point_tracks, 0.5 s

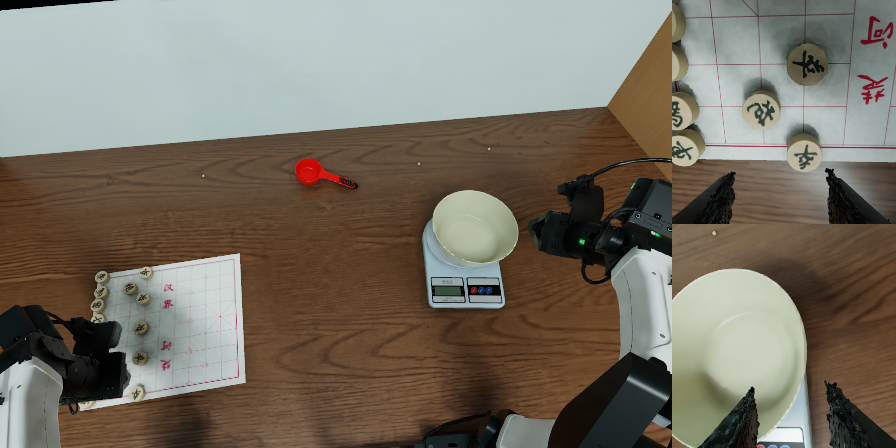R 364 5 719, -17 -20 97, 97 15 20, 32. L -385 267 698, -6 39 92, 99 -9 10, 37. Camera 813, -2 -50 -87
0: (595.2, 243.4, 0.603)
1: (529.1, 224.7, 0.714)
2: (554.6, 229.0, 0.725)
10: (74.3, 376.2, 0.588)
11: (128.7, 377.6, 0.701)
12: (94.1, 381.7, 0.695)

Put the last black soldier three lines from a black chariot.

0: (595.2, 243.5, 0.603)
1: (529.0, 224.7, 0.714)
2: (554.6, 229.0, 0.725)
10: (29.3, 303.2, 0.564)
11: (96.3, 309.2, 0.681)
12: (61.3, 314.3, 0.677)
